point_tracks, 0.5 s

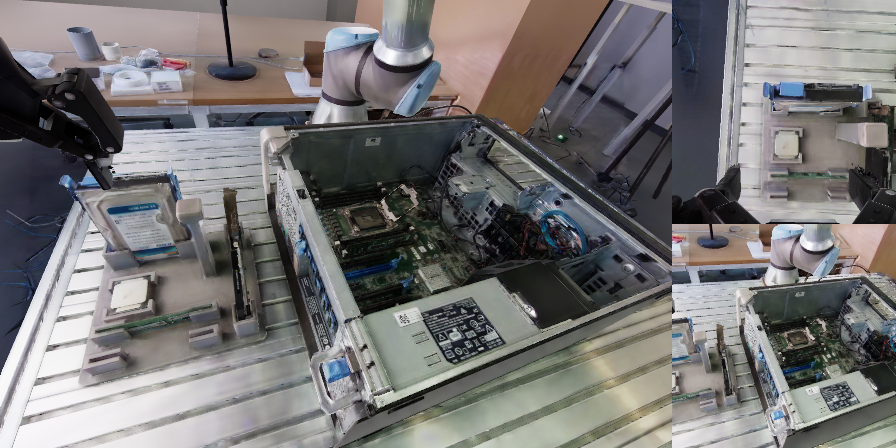R -261 -31 266, -17 58 80, 94 -16 31, 88. Camera 416, 12 -69 -72
0: (-76.9, 51.9, 0.170)
1: (-27.7, 197.7, 0.249)
2: (119.1, 182.8, 0.282)

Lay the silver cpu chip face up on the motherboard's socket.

0: (22.3, 193.9, 0.243)
1: (35.9, 271.7, 0.322)
2: (146.5, 253.0, 0.355)
